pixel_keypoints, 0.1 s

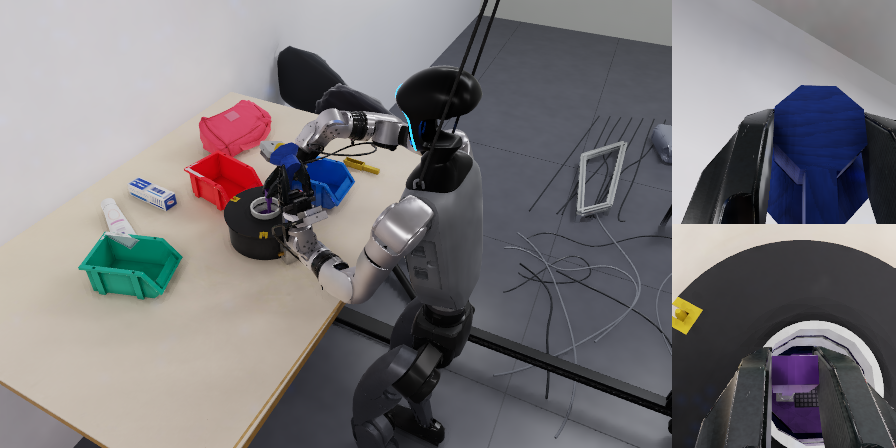R -155 -73 1250, -66 74 15, -51 -59 63, 16. L -86 -111 1077, -9 -86 -50, 84 -33 42, 32. Camera 881, 0 -77 -64

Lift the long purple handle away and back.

R466396501435459505431452497 L464495500461413494452418506
